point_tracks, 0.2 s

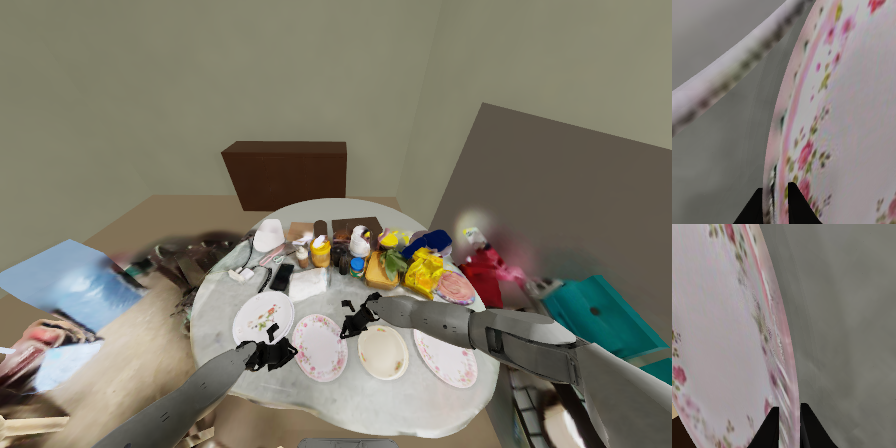R 29 466 783, -63 74 24, 65 33 68, 10. L -163 504 737, 57 44 70, 72 -68 -15, 11. Base. Camera 880, 0 -77 -64
0: (362.1, 318.0, 0.754)
1: (340.7, 336.0, 0.773)
2: (345.2, 335.5, 0.793)
10: (269.6, 354.0, 0.653)
11: (297.1, 350.4, 0.735)
12: (291.7, 355.0, 0.739)
base: (0.000, 0.000, 0.000)

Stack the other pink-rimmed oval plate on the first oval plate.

0: (361.9, 317.6, 0.754)
1: (341.2, 335.6, 0.776)
2: (344.2, 335.3, 0.789)
10: (269.7, 354.0, 0.652)
11: (296.4, 351.0, 0.735)
12: (292.9, 353.9, 0.738)
